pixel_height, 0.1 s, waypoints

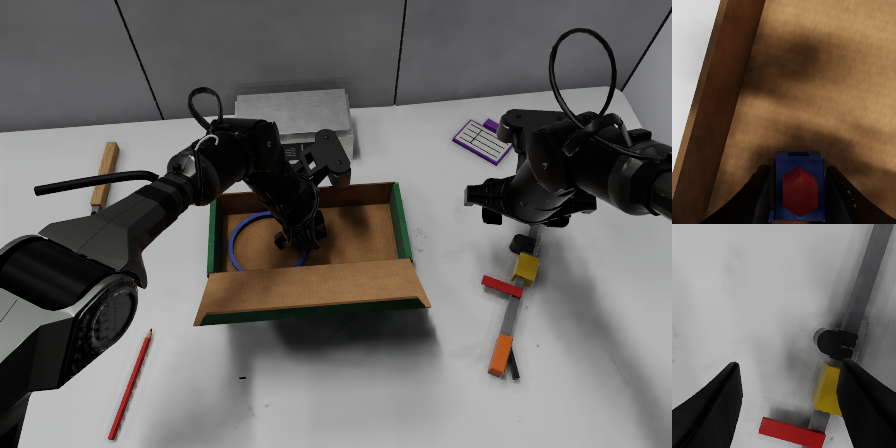R 226 577 391, 4 94 33, 100 -1 -9, 49. L -33 655 421, 32 94 11, 35 -1 -94, 27. Camera 677, 0 84 55, 100 0 0

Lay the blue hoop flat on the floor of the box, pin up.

R512214100501500500501 L313227022501500500510
